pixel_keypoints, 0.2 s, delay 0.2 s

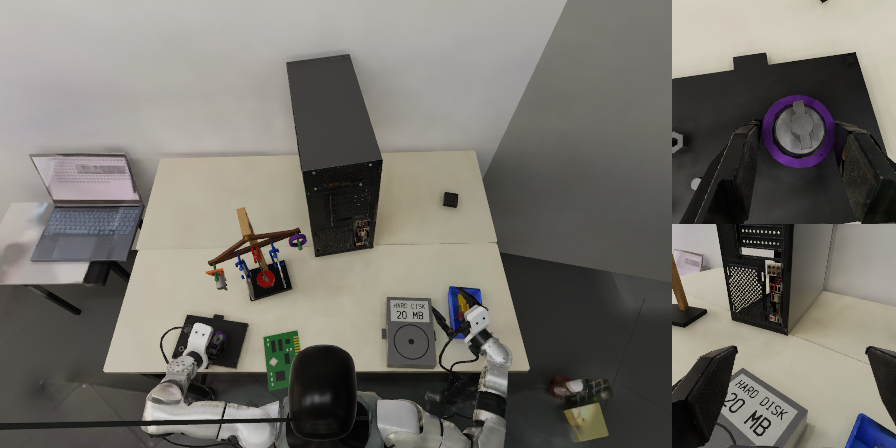R 282 196 1003, -52 -67 53, 85 -48 23, 81. L -334 323 1106, 21 -19 96, 96 25 -17, 43. Camera 1147, -3 -53 -85

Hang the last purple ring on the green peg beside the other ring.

R644674500594632499627599501 L354701474383671480376667474
